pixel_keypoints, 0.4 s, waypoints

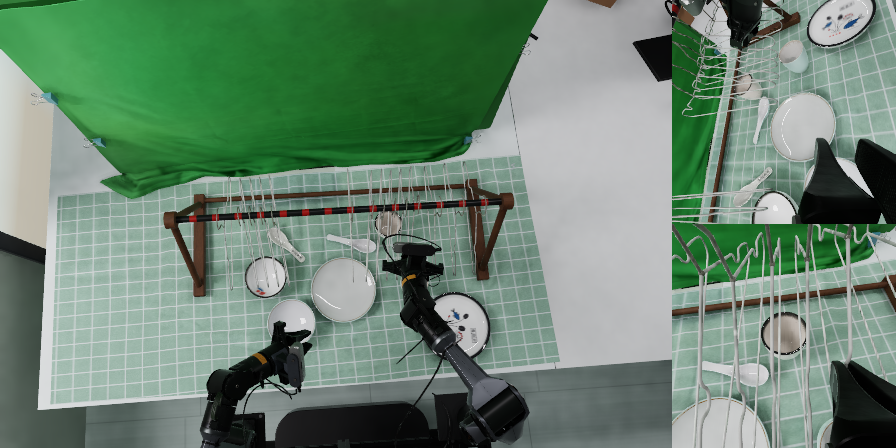R 185 64 1371, 4 -53 84, 100 6 0, 2. L -70 264 1254, 65 -26 72, 7 96 28, 25. Camera 1524, 0 -24 -97

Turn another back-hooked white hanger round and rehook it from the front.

R578583500570538500577539500 L432710500471693500470661499
